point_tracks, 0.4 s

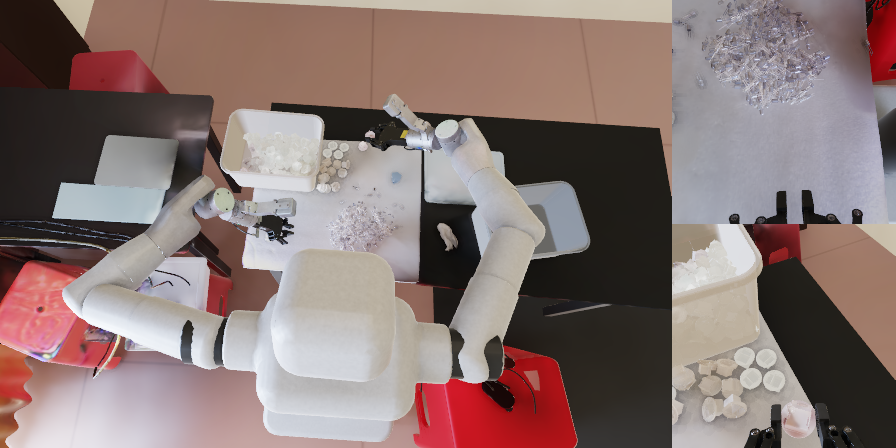R 109 -262 1244, -74 -18 65, 46 -84 28, 28. L -133 16 1193, 62 25 75, -1 95 -31, 12. Camera 1219, 2 -30 -95
0: (407.4, 137.1, 1.165)
1: (369.5, 141.5, 1.237)
2: (376.5, 128.9, 1.251)
10: (256.6, 218.6, 1.103)
11: (288.6, 235.0, 1.188)
12: (289.0, 224.2, 1.198)

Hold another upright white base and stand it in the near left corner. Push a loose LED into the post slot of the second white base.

0: (408.3, 121.0, 1.137)
1: (370.4, 123.9, 1.210)
2: (375.3, 115.2, 1.219)
10: (287.3, 203.5, 1.095)
11: (312.1, 223.9, 1.186)
12: (313.6, 213.4, 1.196)
